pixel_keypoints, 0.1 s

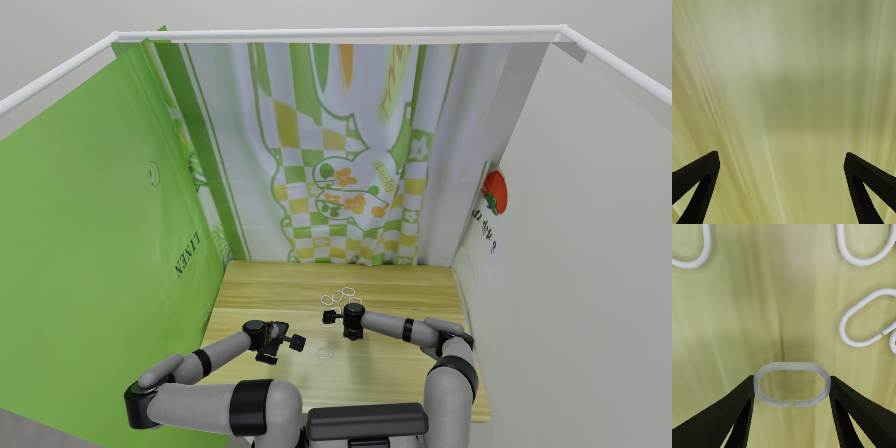R 64 390 1171, 1 69 72, 12 -72 68, 53. L -203 423 1086, 2 70 71, -21 70 -68, 88. Camera 1160, -2 -70 -72

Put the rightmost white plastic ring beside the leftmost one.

R519636497517672499518649493 L434662500434713497445663503
